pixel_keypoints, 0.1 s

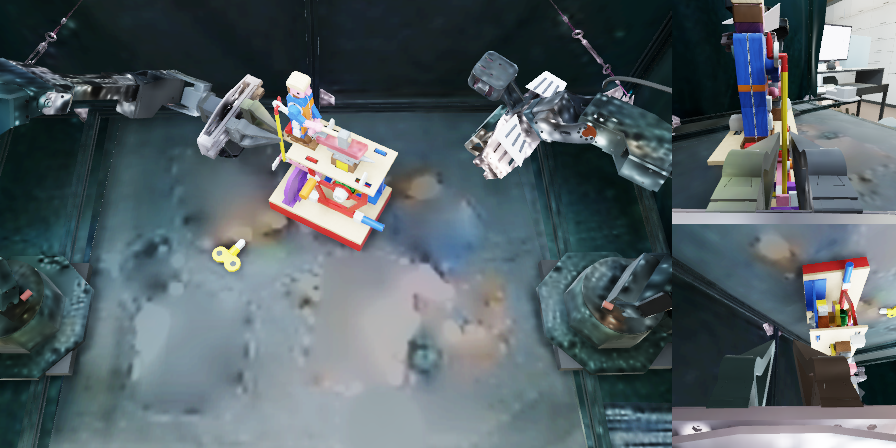R 203 -122 883, -49 0 87, -62 71 -35, 17. L -96 -141 957, 87 43 -23, -48 79 -38, 6. Camera 961, 1 -45 -89

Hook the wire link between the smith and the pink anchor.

R701361500643365499631387501 L378325500435380499446356502
